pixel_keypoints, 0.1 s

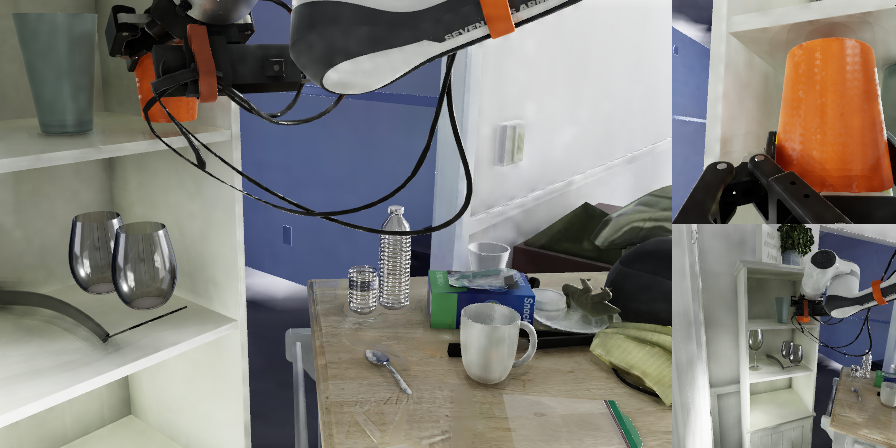R -191 -181 748, -45 22 87, -86 14 -48, 75. Camera 544, 0 -96 -27

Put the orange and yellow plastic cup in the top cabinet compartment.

R347190519344265503296266529
